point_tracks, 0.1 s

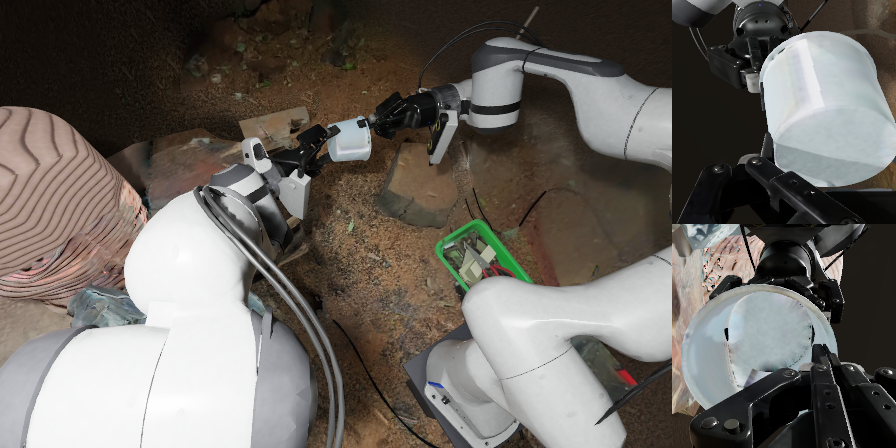R 59 -219 753, -95 27 -16, 2 -44 -90, 3. L -1 -188 784, 78 -50 38, -13 47 87, 84. Camera 1186, 0 -44 -90
0: (412.4, 112.9, 0.772)
1: (362.4, 128.5, 0.763)
2: (363.3, 121.2, 0.743)
10: (292.7, 165.1, 0.737)
11: (332.8, 156.9, 0.829)
12: (338.7, 126.2, 0.738)

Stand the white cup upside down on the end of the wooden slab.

0: (412.4, 112.7, 0.772)
1: (361.6, 134.0, 0.780)
2: (364.1, 114.9, 0.726)
10: (292.6, 165.0, 0.737)
11: (333.8, 151.5, 0.811)
12: (337.4, 132.5, 0.755)
